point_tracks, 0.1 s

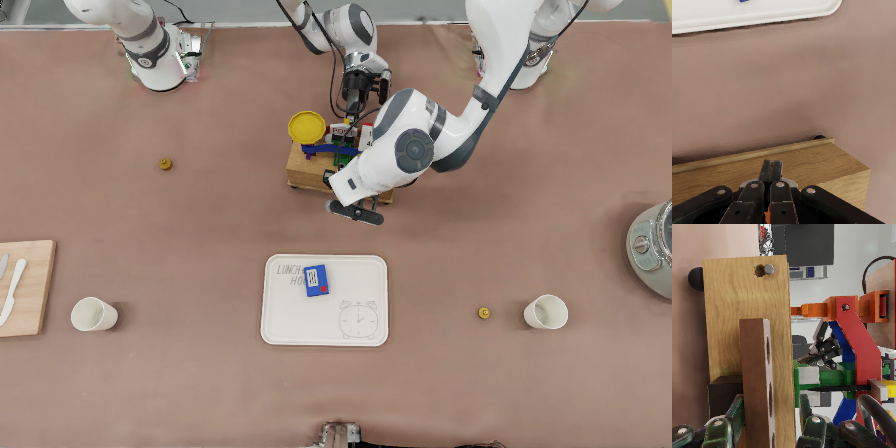R 35 -235 1093, -13 94 -31, -3 -32 -95, 43. L 5 -83 993, -34 11 93, -92 -26 -30, 0. Camera 1050, -2 -33 -94
0: (354.9, 94.7, 1.130)
1: (349.5, 139.8, 1.123)
2: (349.5, 127.1, 1.063)
10: (357.6, 178.5, 0.881)
11: (334.0, 187.9, 0.990)
12: (341.8, 190.3, 0.996)

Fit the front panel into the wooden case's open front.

0: (355.3, 93.9, 1.134)
1: (349.5, 141.9, 1.142)
2: (349.6, 122.5, 1.051)
10: (357.5, 177.8, 0.872)
11: (325.7, 184.9, 0.975)
12: (349.4, 192.2, 0.993)
